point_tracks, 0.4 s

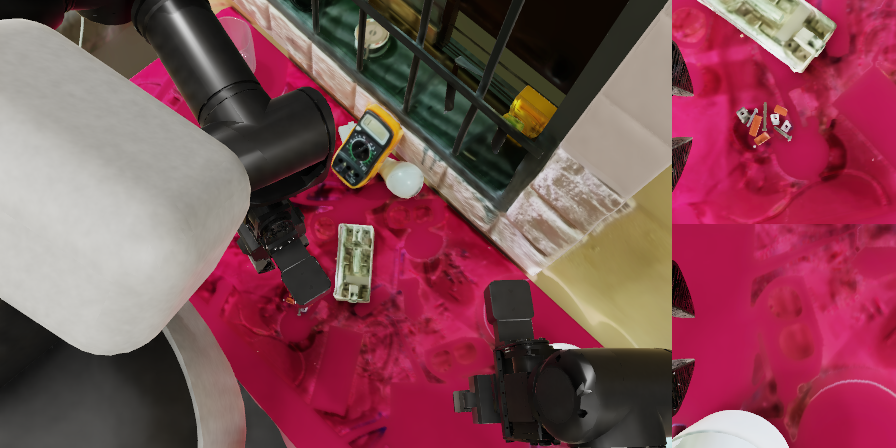R 203 249 821, 1 31 95, 100 -4 0, 29. L -82 52 895, 4 36 93, -85 50 -16, 28. Camera 939, 0 -35 -94
0: (502.5, 398.9, 0.707)
1: (463.0, 402.0, 0.821)
2: (497.6, 400.7, 0.821)
10: (271.3, 231.0, 0.783)
11: (268.6, 266.2, 0.891)
12: (295.8, 250.2, 0.899)

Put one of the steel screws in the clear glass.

0: (498.8, 396.8, 0.711)
1: (459.9, 403.0, 0.823)
2: (493.5, 401.1, 0.824)
10: (276.8, 238.5, 0.781)
11: (270.7, 271.2, 0.890)
12: (298.8, 256.5, 0.898)
